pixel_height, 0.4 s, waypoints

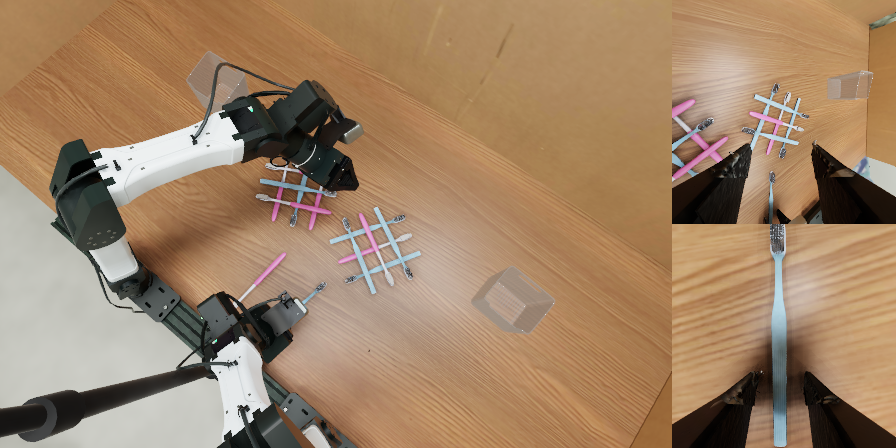R -112 931 24, 29 93 25, 66 0 -75, 36. L 23 755 288, 63 76 -17, 55 -59 -59, 55. Camera 946, 1 97 26, 100 -1 0

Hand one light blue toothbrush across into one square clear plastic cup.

R281323009500498500501 L345180191500500501499
